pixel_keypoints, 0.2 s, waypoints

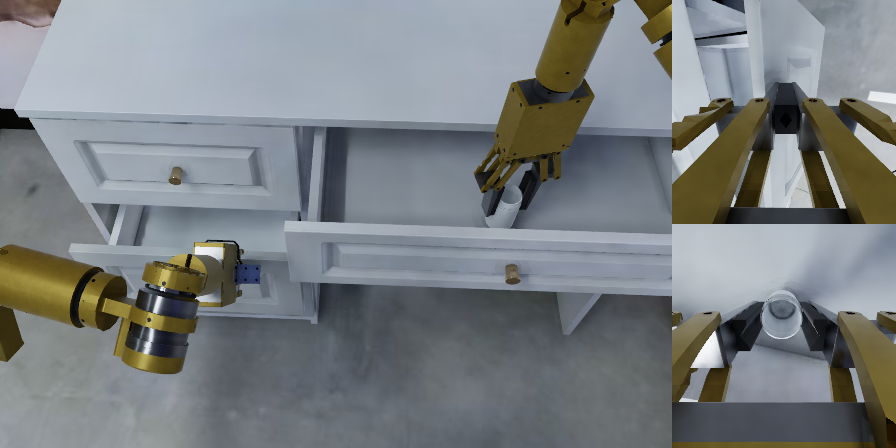R 239 -30 877, 0 53 85, 98 -18 11, 37. L -157 78 1020, 3 6 100, -3 100 -6, 0. Camera 649, 0 -54 -84

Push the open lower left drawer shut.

R691390499663472501675469497 L394544536407539533408522530
